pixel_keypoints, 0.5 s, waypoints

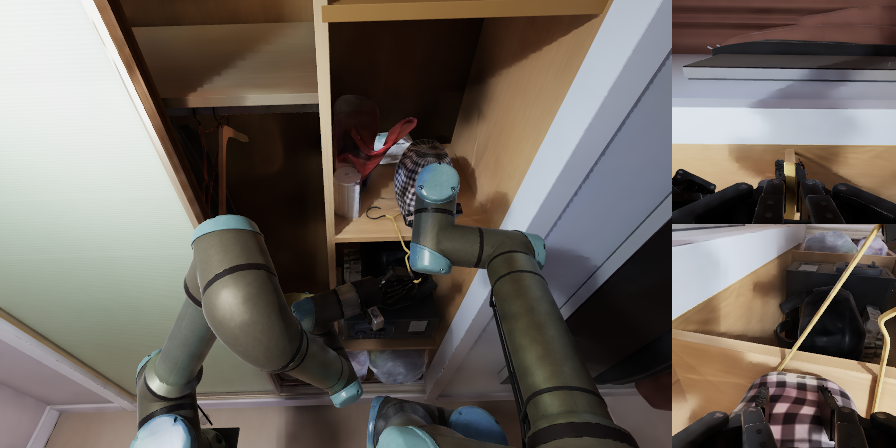R 254 -5 874, 23 22 95, -96 21 18, 43. L 207 133 834, 94 -27 23, 2 69 73, 9. Camera 1962, -2 -69 -73

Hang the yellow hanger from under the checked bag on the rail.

R597480500607492499581501501 L487678383541675350541670355
